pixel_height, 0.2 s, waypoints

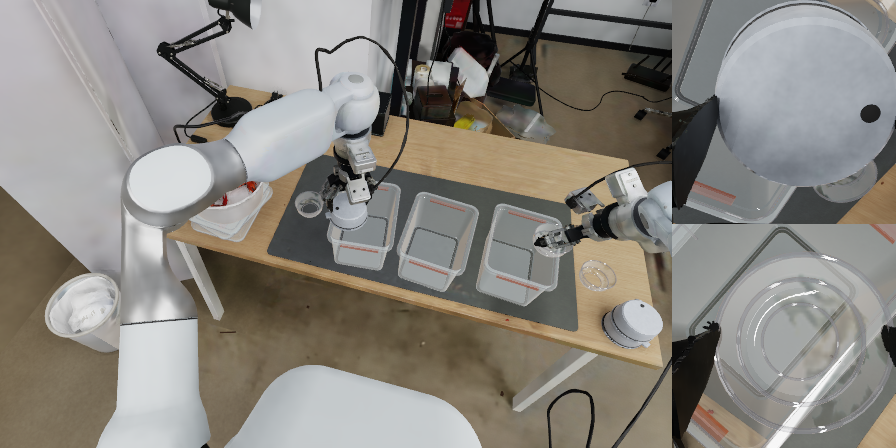R 474 740 487, -15 91 40, 94 0 34, 79. L 25 742 577, 0 100 0, -96 0 -27, 82. Camera 924, 0 81 58, 100 1 0

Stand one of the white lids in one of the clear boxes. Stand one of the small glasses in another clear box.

R534224185500502500459 L357208184500500500459
